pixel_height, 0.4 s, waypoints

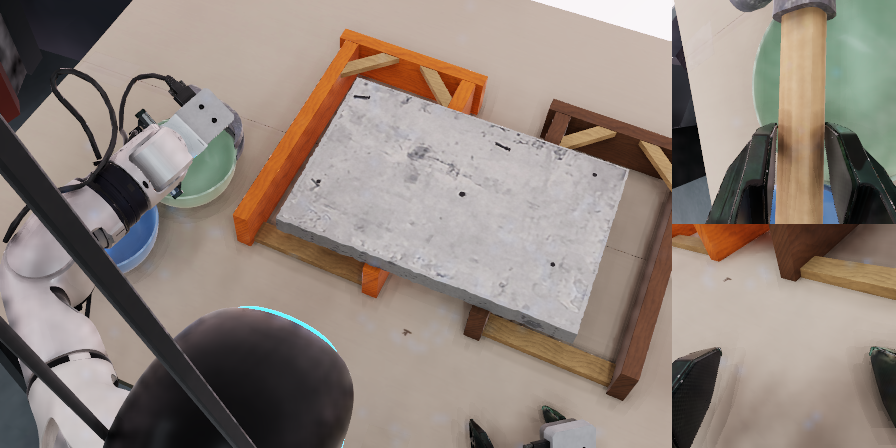R 189 873 313, -29 30 91, 95 21 24, 82. L -207 805 624, -13 78 61, 63 54 -56, 25. Camera 893, 0 84 54, 100 0 0

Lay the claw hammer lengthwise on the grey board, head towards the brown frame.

L175127138504501499475
